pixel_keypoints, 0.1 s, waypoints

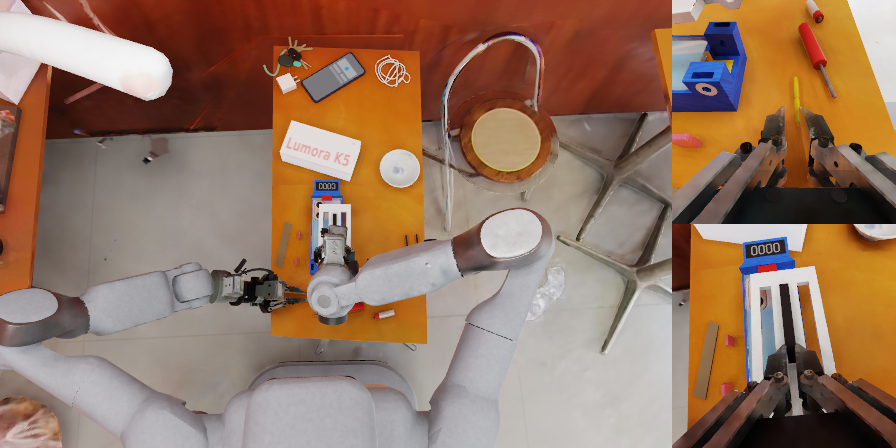R -4 43 1337, 1 -29 96, 100 1 0, 10. L -78 180 1371, 81 15 57, -1 97 -24, 14. Camera 1391, 0 -25 -97

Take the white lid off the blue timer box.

R515558496509533497518533497 L426594491467616494469592494
